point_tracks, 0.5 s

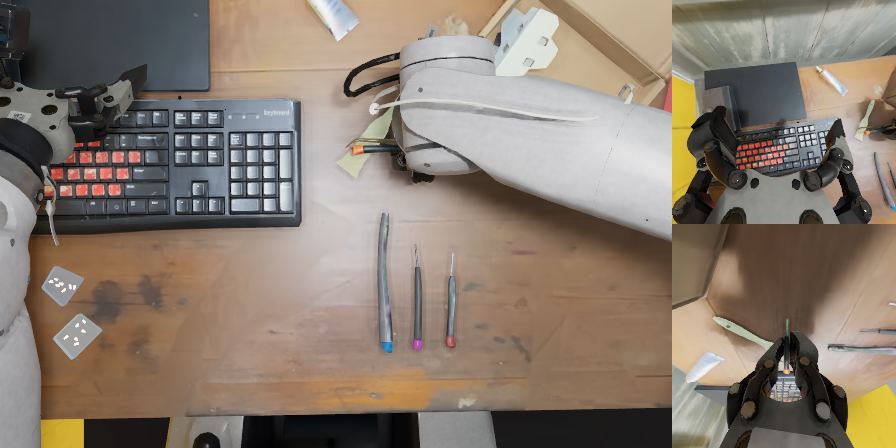R 91 -89 827, 1 2 100, 6 100 -2, 7. L -239 -153 655, 15 -77 62, 99 17 -4, 121. Camera 858, -1 -1 -100
0: (427.9, 131.1, 0.707)
1: (414.8, 135.0, 0.827)
2: (416.2, 158.6, 0.826)
10: (17.4, 149.5, 0.581)
11: (148.8, 68.5, 0.653)
12: (-1.3, 44.2, 0.658)

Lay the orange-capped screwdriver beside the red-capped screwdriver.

0: (432.0, 125.0, 0.678)
1: (417.8, 132.6, 0.798)
2: (418.8, 150.5, 0.798)
